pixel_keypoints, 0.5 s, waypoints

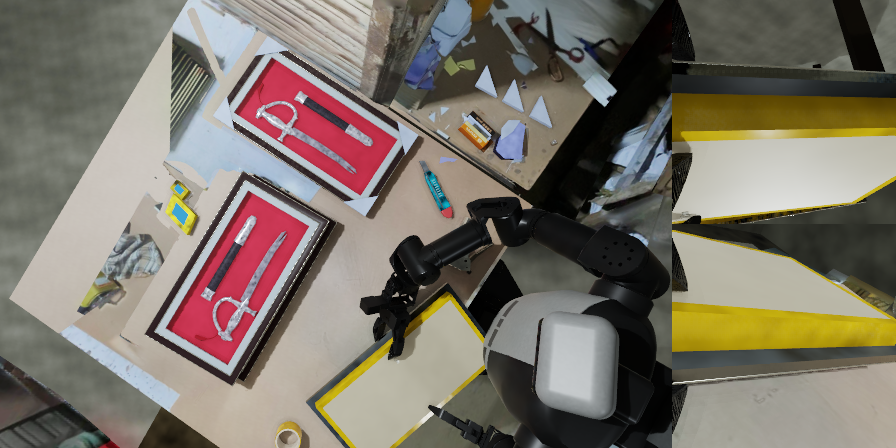R 149 397 1285, -19 89 41, -46 -46 76, 65. L 301 588 1319, -86 -39 34, -18 -39 -90, 65. Camera 1343, 2 -4 -100

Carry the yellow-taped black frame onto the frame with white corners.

R555643494550698503543684480 L631806475593773498595773470
